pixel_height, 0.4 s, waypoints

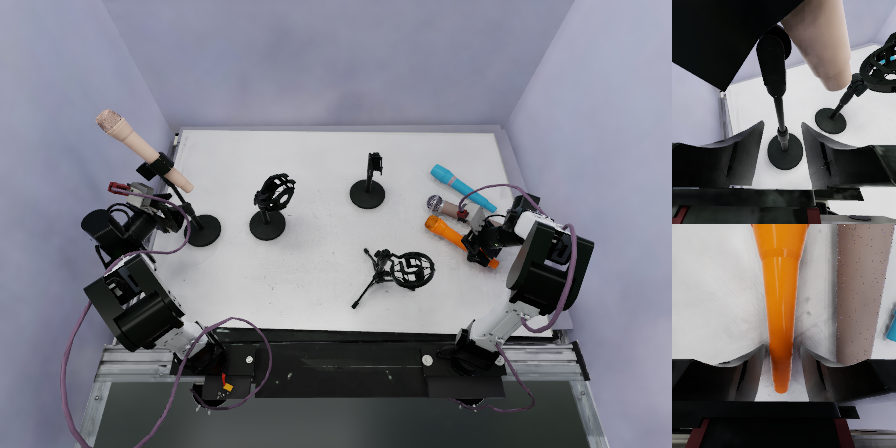R 405 947 460, -37 87 33, 62 -3 78, 54. L -407 776 517, 43 5 90, 90 2 -43, 56. Camera 966, 0 87 50, 100 0 0

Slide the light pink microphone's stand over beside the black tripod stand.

R480245064497500500503 L181195182498496499499
